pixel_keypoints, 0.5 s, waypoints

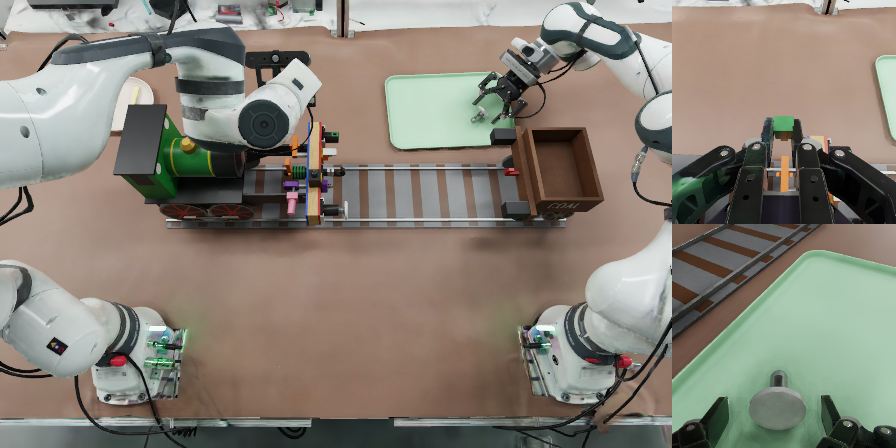R 446 -335 1204, -59 62 52, -56 -78 29, 76. L -107 -283 883, -2 -41 91, 100 -2 1, 15. Camera 1039, -1 -35 -94

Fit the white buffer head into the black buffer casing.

R679287500658353499635317502 L446321500456310500447310501
